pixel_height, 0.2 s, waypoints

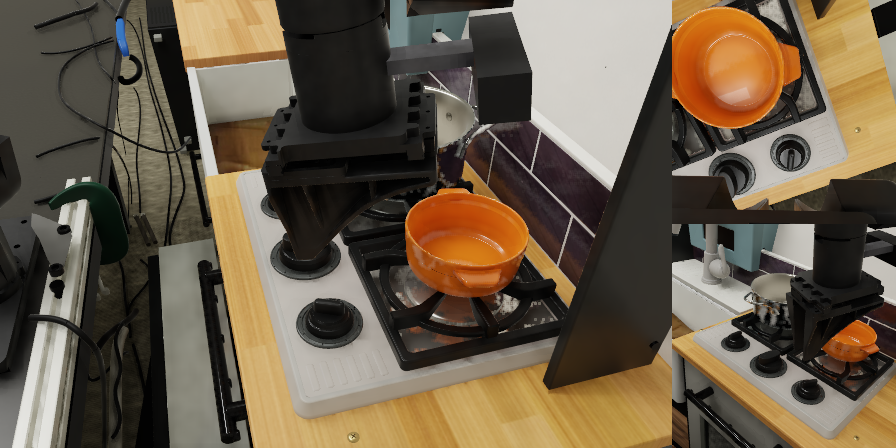R -22 253 321, 16 99 -2, -13 0 -99, 23. Camera 343, 0 61 79, 100 0 0

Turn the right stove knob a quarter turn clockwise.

R314237092500500501499
